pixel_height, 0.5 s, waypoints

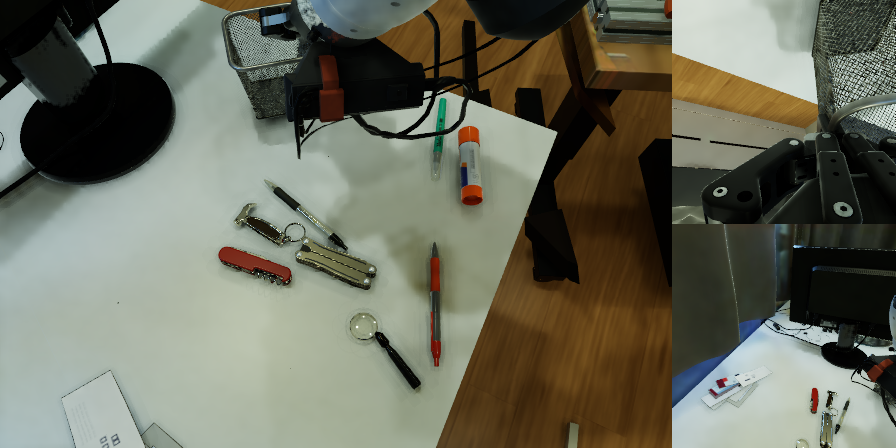R -37 432 481, -25 77 59, -96 -14 -23, 3. Camera 544, 0 89 46, 100 0 0

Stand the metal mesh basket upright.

R305043100502500499497
